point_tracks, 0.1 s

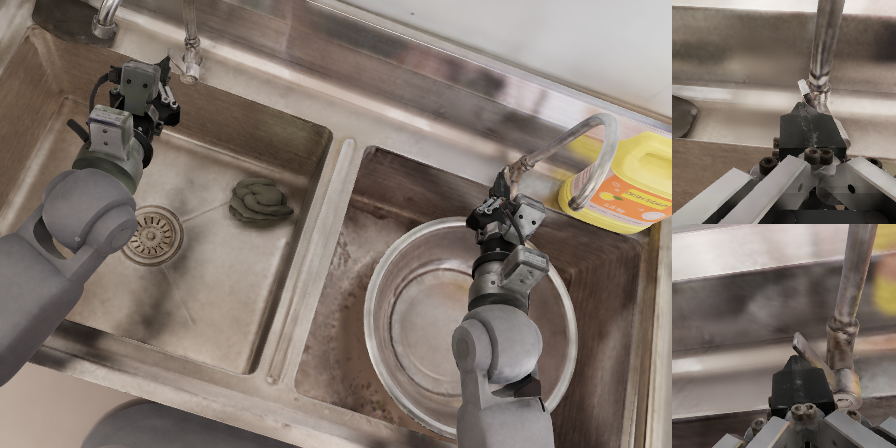R 250 -73 920, 18 -74 65, 94 32 9, 0. L -243 -236 869, 12 -77 63, 96 24 11, 0. Camera 863, 19 -29 -94
0: (499.0, 235.1, 0.842)
1: (493.7, 173.9, 0.919)
2: (505.7, 178.1, 0.921)
10: (141.3, 114.4, 0.793)
11: (174.7, 62.3, 0.870)
12: (160.9, 58.5, 0.868)

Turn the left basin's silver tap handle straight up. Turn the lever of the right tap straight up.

0: (504.7, 235.2, 0.836)
1: (499.5, 173.3, 0.912)
2: (511.6, 177.6, 0.914)
10: (141.4, 113.9, 0.792)
11: (175.1, 61.5, 0.868)
12: (161.3, 57.7, 0.866)
